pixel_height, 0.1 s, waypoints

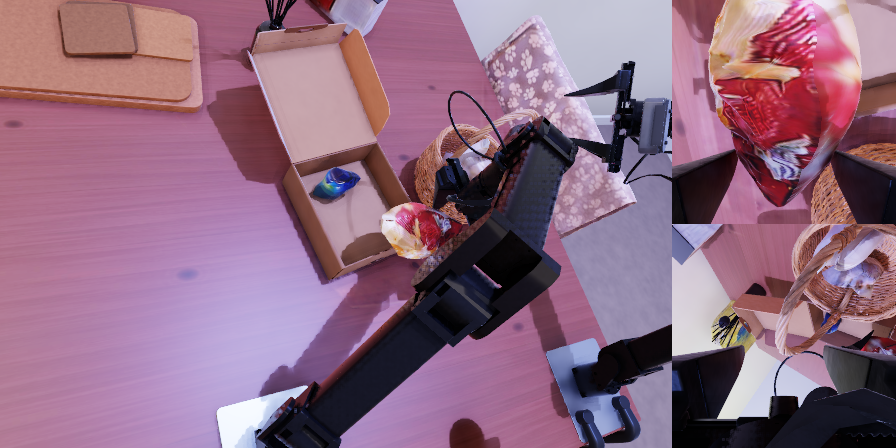R 596 477 520, -76 59 26, 15 55 -82, 67. L 441 642 366, 2 100 -1, -23 2 97, 72. Camera 743, 32 84 44, 93 -36 0

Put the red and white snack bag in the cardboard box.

R566114267501501500499 L426211107502488498460
